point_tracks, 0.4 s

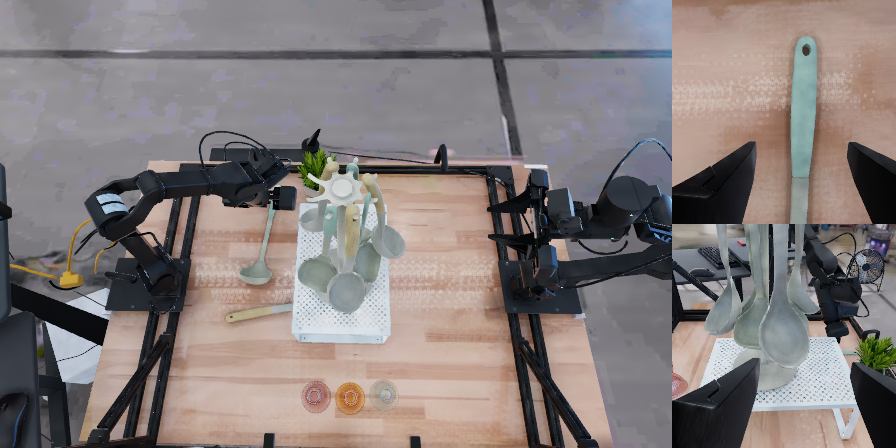R 281 -2 713, -96 0 29, 12 -90 41, 49. L -190 -63 1098, 7 7 100, 100 6 -7, 49. Camera 1034, -1 -42 -91
0: (570.0, 222.8, 0.679)
1: (494.9, 240.9, 0.699)
2: (493.3, 205.9, 0.728)
10: (254.7, 194.8, 0.979)
11: (278.8, 201.7, 1.096)
12: (254.1, 200.2, 1.101)

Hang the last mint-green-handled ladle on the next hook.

0: (570.0, 222.8, 0.679)
1: (495.0, 241.1, 0.699)
2: (493.3, 205.8, 0.728)
10: (258.6, 196.5, 1.020)
11: (281.6, 202.7, 1.137)
12: (257.7, 201.1, 1.142)
